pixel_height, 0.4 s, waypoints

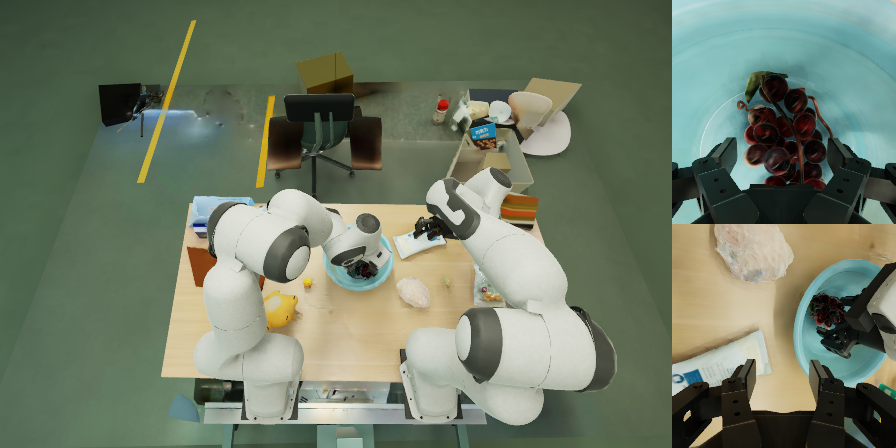R 279 1015 489, -37 93 -3, -93 -37 -6, 45. L 88 1205 458, 0 100 -1, -63 0 -77, 74. Camera 1237, 0 89 46, 100 0 0

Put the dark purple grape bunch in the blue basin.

R424235222500500500499 L362257113501500500501
